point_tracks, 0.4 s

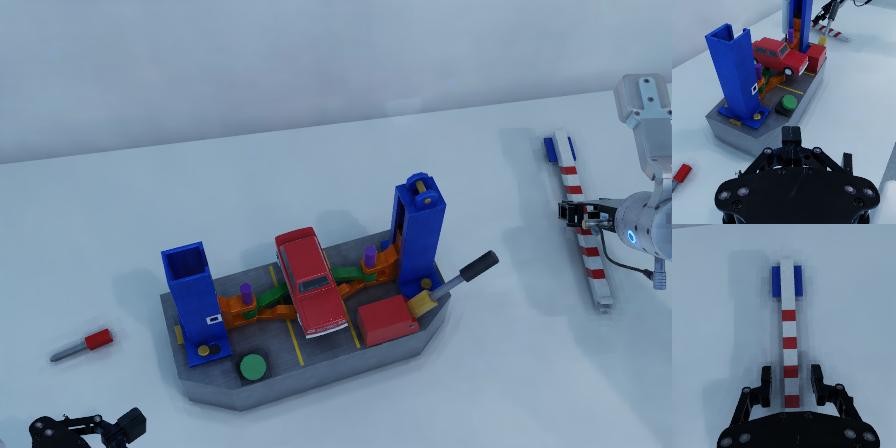R 289 -19 835, -4 -11 99, 100 -6 3, 36. L -162 160 581, 67 -43 60, 71 58 -39, 0. Camera 731, 0 -55 -84
0: (636.0, 218.7, 0.716)
1: (564.8, 209.0, 0.834)
2: (613.1, 206.3, 0.836)
10: (-13.5, 527.5, 0.508)
11: (139.5, 434.2, 0.577)
12: (124.3, 416.9, 0.585)

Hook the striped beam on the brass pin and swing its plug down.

0: (624.0, 221.6, 0.743)
1: (559.0, 211.9, 0.862)
2: (601.7, 209.5, 0.863)
10: (-13.7, 527.6, 0.508)
11: (139.3, 434.4, 0.577)
12: (124.1, 417.0, 0.585)
